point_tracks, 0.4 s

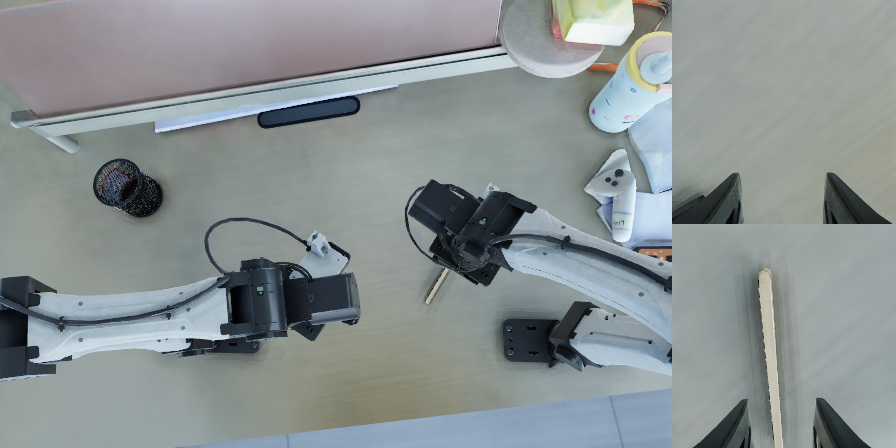R 205 59 795, 8 23 97, 82 53 -19, 32. L -43 121 758, 17 11 98, 84 51 -20, 41. Camera 860, -10 -24 -97
0: (473.4, 246.2, 0.678)
1: (445.3, 251.1, 0.800)
2: (472.5, 268.1, 0.790)
10: (289.1, 304.5, 0.640)
11: (325.0, 310.4, 0.752)
12: (293.2, 289.5, 0.764)

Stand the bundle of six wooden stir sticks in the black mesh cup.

0: (512.0, 237.2, 0.657)
1: (477.1, 240.2, 0.779)
2: (506.0, 257.1, 0.770)
10: (311.6, 295.1, 0.642)
11: (343.4, 303.9, 0.754)
12: (311.5, 282.9, 0.766)
